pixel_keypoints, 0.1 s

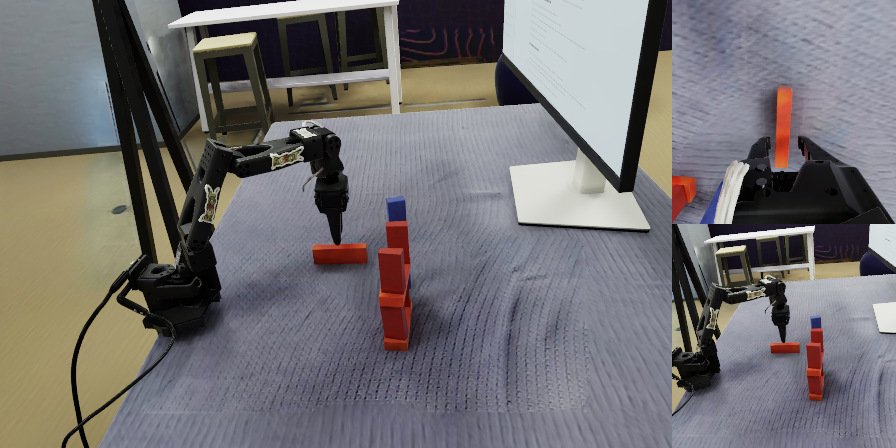R 3 13 838, 12 86 50, 8 -51 86, 25. Camera 483, -12 -86 -50

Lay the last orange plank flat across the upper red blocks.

R491414504501530502503505507
